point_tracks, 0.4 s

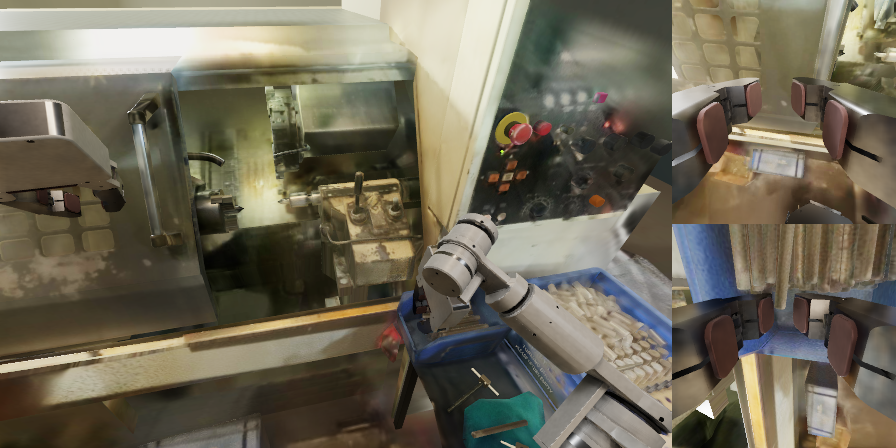R 238 262 894, 2 57 82, 11 82 -56, 32. L -408 -33 538, -30 19 93, 93 -14 33, 44. Base. Camera 806, 0 -80 -60
0: (431.1, 302.1, 0.795)
1: (418.9, 308.8, 0.909)
2: (423.8, 327.0, 0.879)
10: (56.6, 181.8, 0.426)
11: (115.3, 201.9, 0.549)
12: (70.4, 206.6, 0.528)
base: (0.000, 0.000, 0.000)

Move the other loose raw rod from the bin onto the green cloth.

0: (431.1, 302.0, 0.795)
1: (419.2, 309.7, 0.907)
2: (423.6, 326.1, 0.881)
10: (56.5, 181.9, 0.426)
11: (115.2, 201.8, 0.549)
12: (70.7, 206.5, 0.528)
